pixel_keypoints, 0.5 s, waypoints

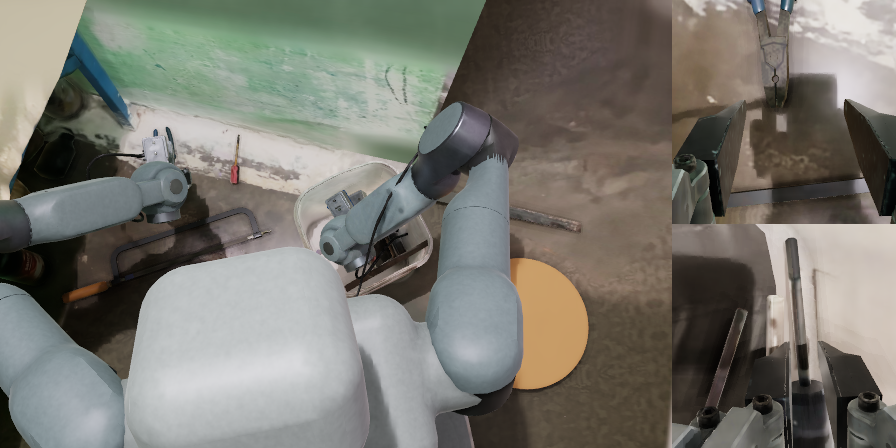R 114 -10 1463, 33 -13 93, 81 -47 -36, 14. L -361 -100 1366, -19 -13 97, 97 -16 17, 46. Camera 1451, 0 -22 -97

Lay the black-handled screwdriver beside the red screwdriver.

R535504505546497503553490506 L332437500353429501320435500
